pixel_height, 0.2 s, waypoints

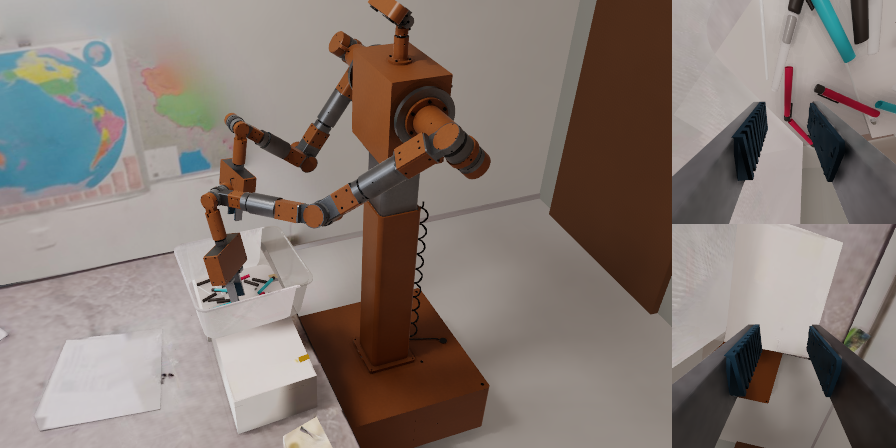R -326 1144 1733, -14 98 -10, -57 0 82, 38. L -281 1202 1400, 21 95 -23, 25 18 95, 32. Base. Camera 1408, 0 56 83, 100 0 0

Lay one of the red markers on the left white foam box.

R235213264500500500499 L239298197500501500488 B500500500
